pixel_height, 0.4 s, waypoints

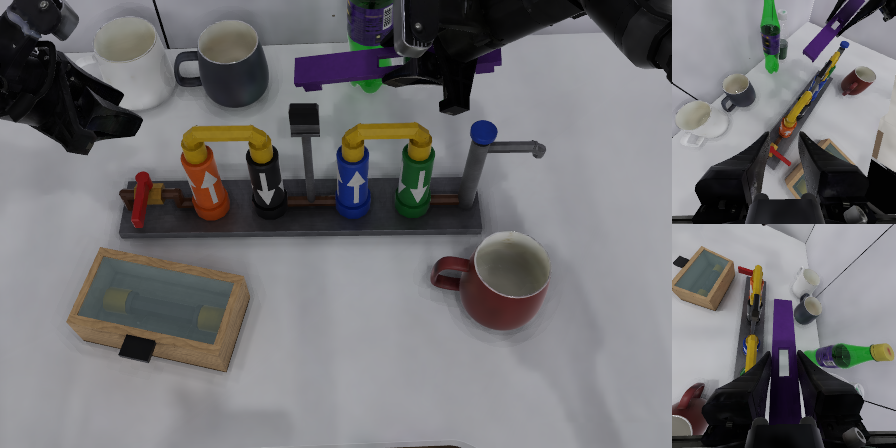R 51 495 476, -63 73 26, -2 -35 94, 30. L -219 505 424, 58 73 35, 58 -8 -81, 35. Camera 719, -1 86 51, 100 2 0

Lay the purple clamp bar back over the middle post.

R320080228480496520487 L117111214500500500501
